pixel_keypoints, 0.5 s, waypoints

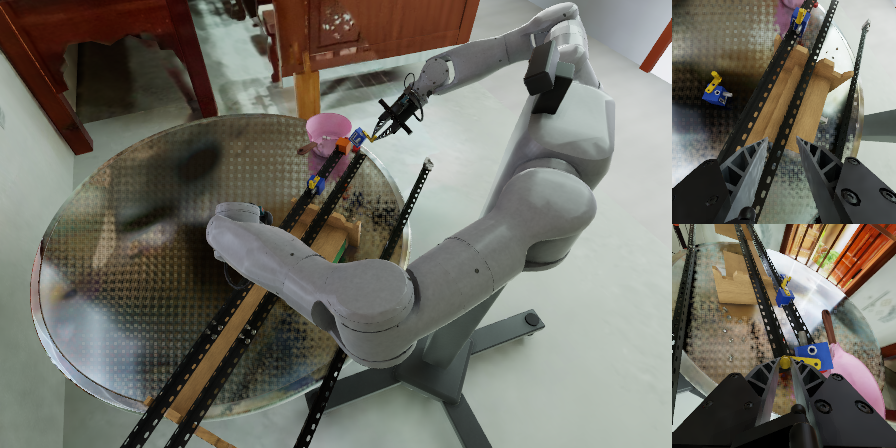R 124 -274 1197, -70 64 31, -63 -76 14, 11. L -136 77 913, 14 23 96, 99 -6 -13, 34. Camera 940, 0 -62 -78

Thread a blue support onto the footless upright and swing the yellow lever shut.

R564313512546365525541360525 L412571482439591478421583482
